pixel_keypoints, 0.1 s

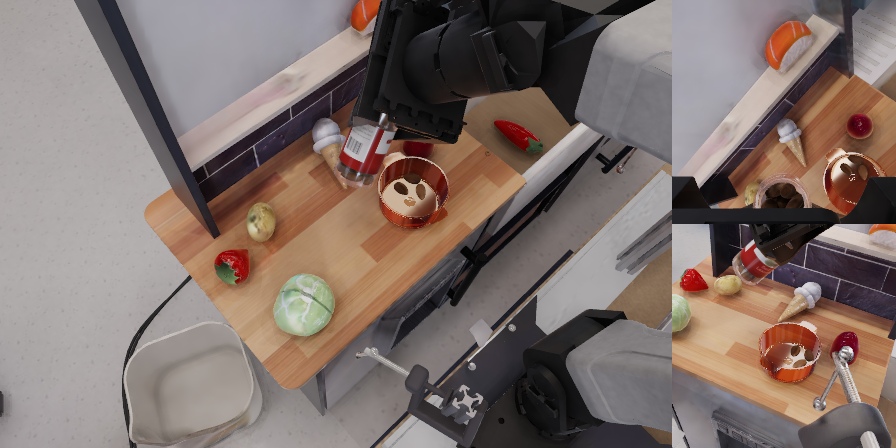R 38 -94 516, -34 -13 93, 91 20 36, 41. Camera 679, 1 -45 -89

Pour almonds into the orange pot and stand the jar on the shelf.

R610305477525279475544276447
